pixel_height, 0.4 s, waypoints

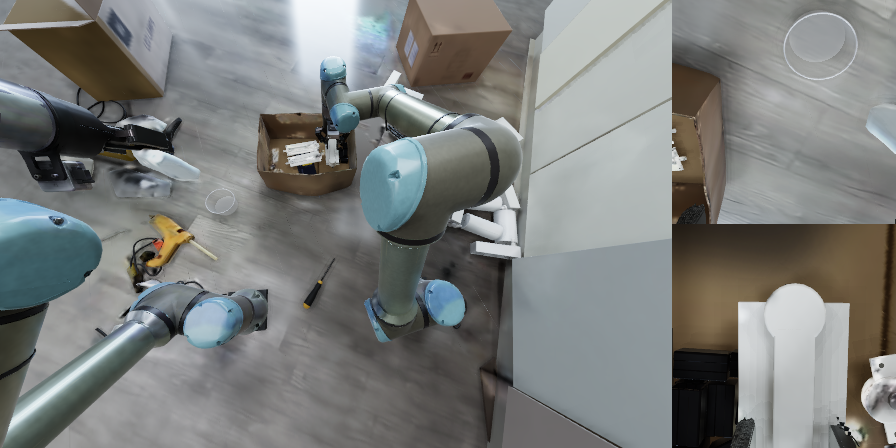R 10 690 569, 0 100 -1, -100 0 -4, 38. L -382 348 268, -5 89 46, -100 -1 -9, 88. Camera 771, 4 96 29, 100 -4 0

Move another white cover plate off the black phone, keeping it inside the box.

R332144091500558500520 L148148423500500500501
